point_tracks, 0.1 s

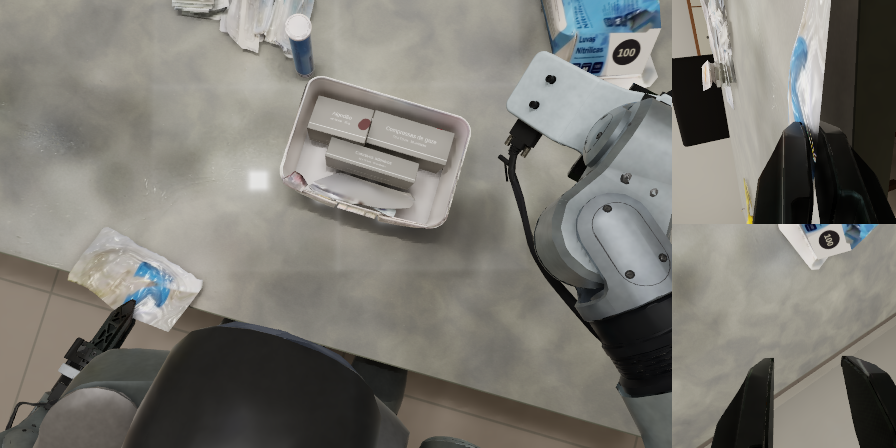R 248 -85 414, 42 -29 86, 42 -78 -47, 30. L -281 114 655, 40 -80 44, -17 41 90, 3. Camera 695, 0 -7 -100
0: (640.4, 146.6, 0.310)
1: (602.6, 149.9, 0.425)
2: (643.3, 99.3, 0.402)
10: (74.5, 391.5, 0.602)
11: (132.4, 309.6, 0.665)
12: (128.7, 305.3, 0.644)

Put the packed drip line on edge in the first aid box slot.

0: (640.5, 146.2, 0.310)
1: (602.7, 149.6, 0.425)
2: (643.2, 99.4, 0.402)
10: (67.5, 377.9, 0.574)
11: (128.2, 293.0, 0.634)
12: (124.6, 288.9, 0.616)
